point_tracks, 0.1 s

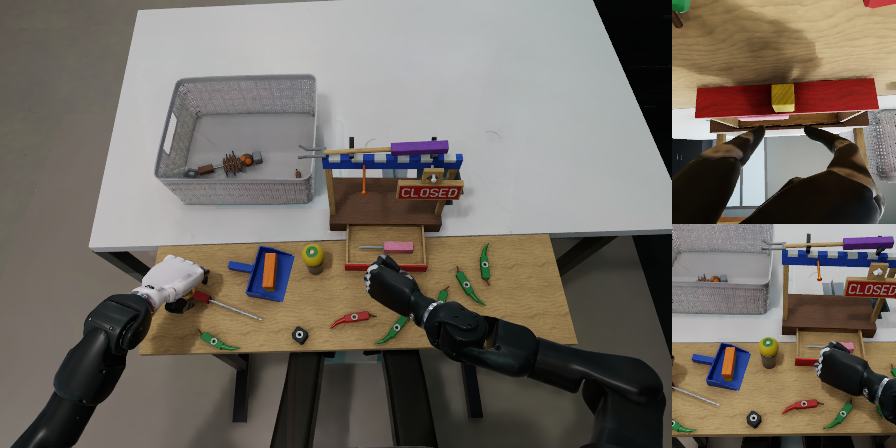R 102 89 862, 7 -44 90, -100 -7 4, 32, tips 2 88 168, 2 139 186, -10 96 122, -27 101 119, -48 106 117. L -280 140 871, 5 46 89, 38 -83 41, 43, tips -5 96 166, -3 155 173, 7 109 114, 24 112 115, 42 111 114. Camera 862, -4 -45 -89
0: (389.4, 304.9, 0.754)
1: (400.1, 269.6, 0.860)
2: (373.9, 267.6, 0.863)
3: (0.002, 0.088, 0.168)
4: (0.002, 0.139, 0.186)
5: (-0.010, 0.096, 0.122)
6: (-0.027, 0.101, 0.119)
7: (-0.048, 0.106, 0.117)
10: (175.0, 271.8, 0.764)
11: (205.3, 279.6, 0.884)
12: (189.4, 307.4, 0.858)
13: (-0.005, 0.096, 0.166)
14: (-0.003, 0.155, 0.173)
15: (0.007, 0.109, 0.114)
16: (0.024, 0.112, 0.115)
17: (0.042, 0.111, 0.114)

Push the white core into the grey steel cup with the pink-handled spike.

0: (387.7, 296.1, 0.746)
1: (401.8, 267.9, 0.856)
2: (373.3, 261.6, 0.858)
3: (0.002, 0.089, 0.167)
10: (175.1, 271.7, 0.764)
11: (205.0, 280.1, 0.883)
12: (189.8, 306.8, 0.858)
